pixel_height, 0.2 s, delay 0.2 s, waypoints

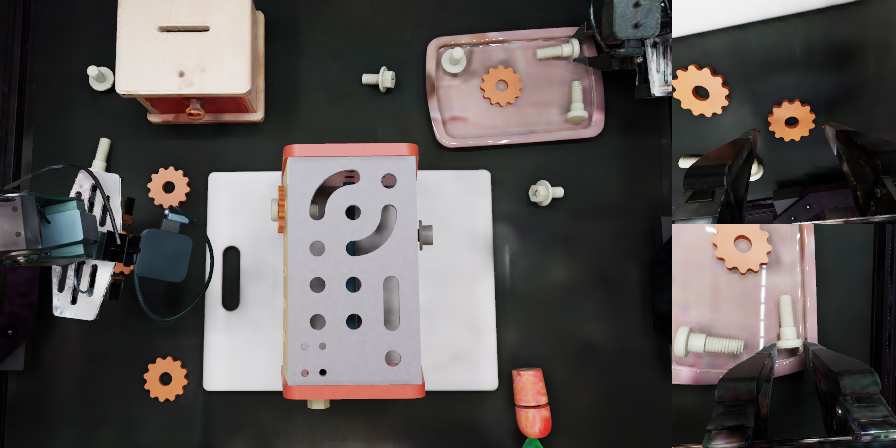R 305 674 305, -52 84 17, -9 -25 97, 24. L -263 660 49, 2 100 0, -13 0 -99, 60. Camera 698, -1 99 12, 100 1 0

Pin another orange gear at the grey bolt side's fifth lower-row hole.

R582047024500501500476 L118250033500499501501
